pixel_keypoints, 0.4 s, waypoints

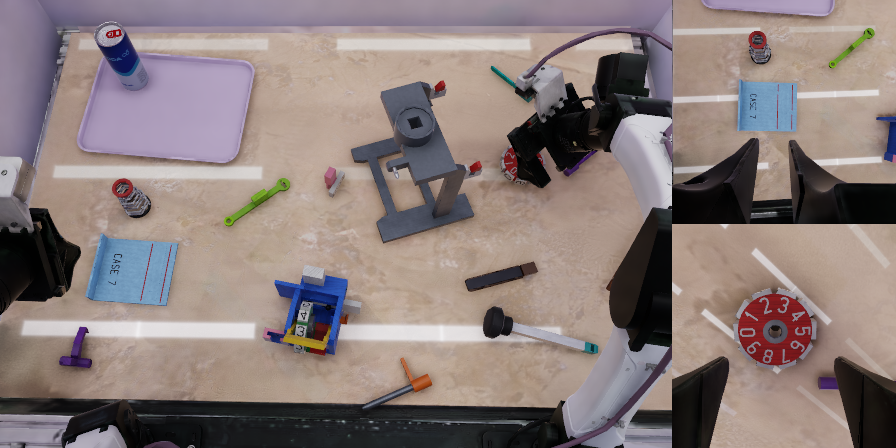R 337 -115 946, -33 -8 94, 74 -64 20, 85. L -329 29 680, 7 -49 87, 100 2 -6, 23. Camera 907, -2 -37 -93

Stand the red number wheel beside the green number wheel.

R748396516675435514718375516 L165621493238522488207518487
